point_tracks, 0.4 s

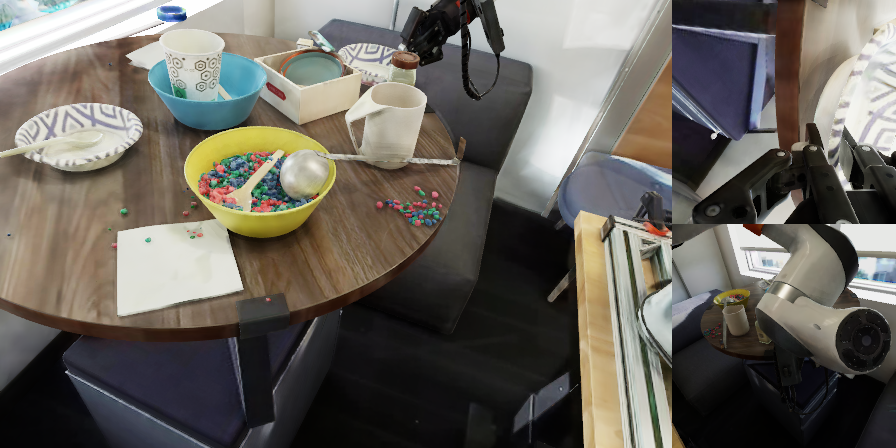R 126 -318 892, -71 69 11, -49 -38 -79, 14. Camera 382, 10 -74 -67
0: (444.3, 18.3, 0.880)
1: (402.7, 68.8, 0.906)
2: (396.2, 57.3, 0.879)

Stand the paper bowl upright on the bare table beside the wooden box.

0: (442.5, 19.9, 0.884)
1: (401.2, 70.4, 0.911)
2: (394.5, 58.8, 0.883)
